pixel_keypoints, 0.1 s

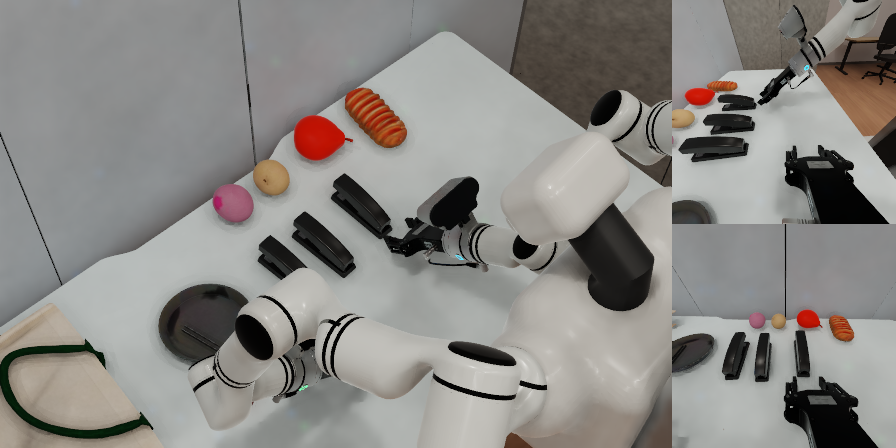R 108 13 1689, -53 -7 85, 72 -57 40, 47. L 38 195 1560, 58 -4 81, 66 61 -44, 47. Camera 1426, 0 -58 -82

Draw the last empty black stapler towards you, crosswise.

R607520503547530502577492503 L478708500541714499509667501
